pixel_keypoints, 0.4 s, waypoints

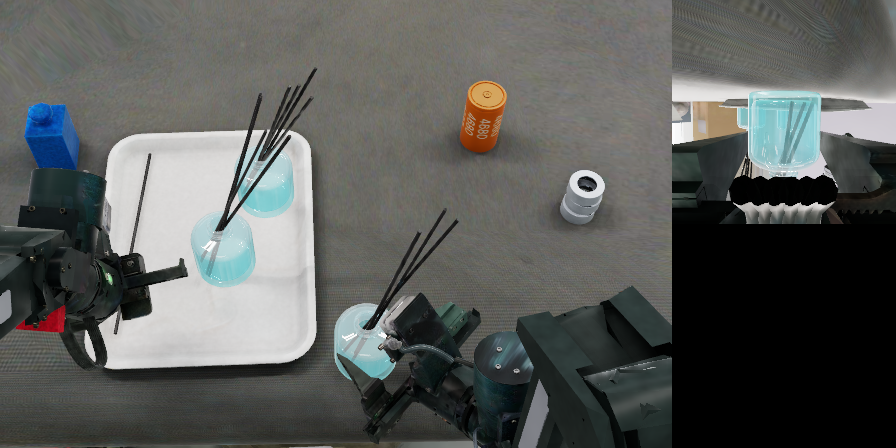R 34 121 921, -72 -38 58, -66 63 -40, 68. L -216 78 895, 8 18 98, -97 23 4, 13. Camera 879, 0 -55 -83

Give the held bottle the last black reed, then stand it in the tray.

R623758500555639499509712505 L244641566262634560292635561
